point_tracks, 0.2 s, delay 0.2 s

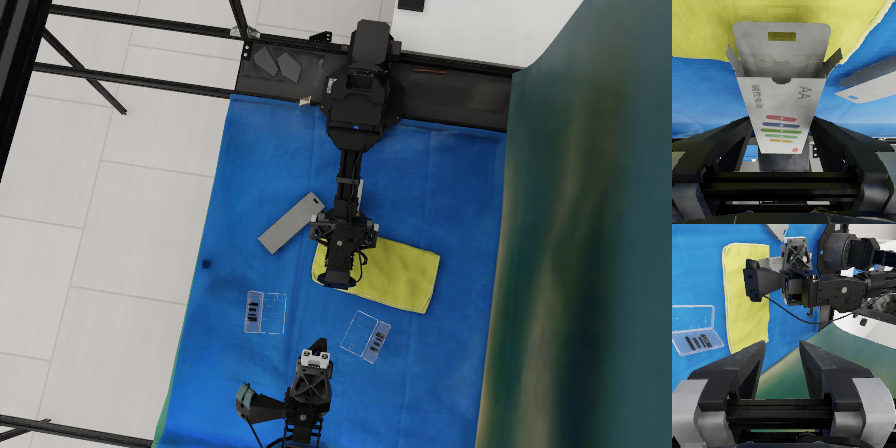R -30 231 979, 12 -63 77, 8 -77 -64, 31. L 26 -21 1271, 9 -47 88, -99 -14 2, 53. Camera 1302, 0 -18 -98
0: (309.1, 410.0, 0.886)
1: (318.6, 359.4, 0.995)
2: (320.5, 342.2, 0.963)
10: (342.9, 240.7, 1.166)
11: (331.6, 213.1, 1.272)
12: (362.2, 217.4, 1.270)

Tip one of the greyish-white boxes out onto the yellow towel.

0: (309.0, 409.9, 0.886)
1: (318.7, 359.2, 0.995)
2: (320.4, 342.4, 0.963)
10: (342.1, 241.1, 1.155)
11: (332.8, 214.3, 1.262)
12: (359.4, 218.1, 1.260)
